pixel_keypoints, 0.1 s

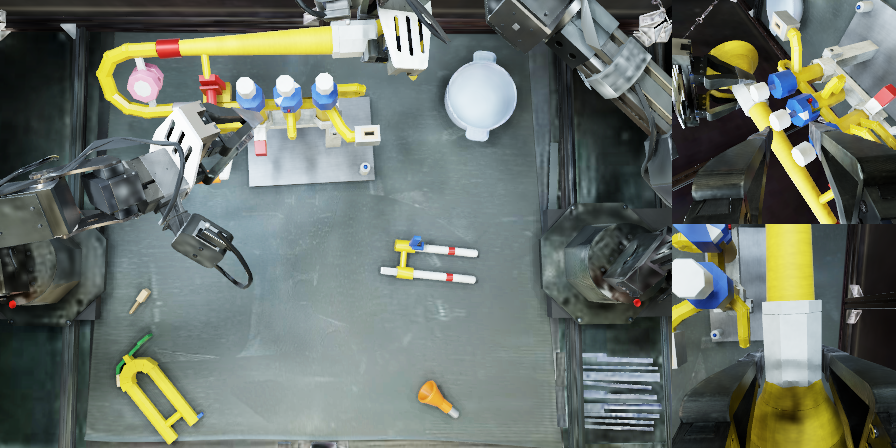R 38 -236 620, -41 6 91, -8 -100 3, 40. L -100 -109 556, 68 -40 61, -49 38 79, 29. Camera 857, 2 -8 -100

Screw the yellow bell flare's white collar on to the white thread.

R584157499532267497528183499 L318408500405375503422338497
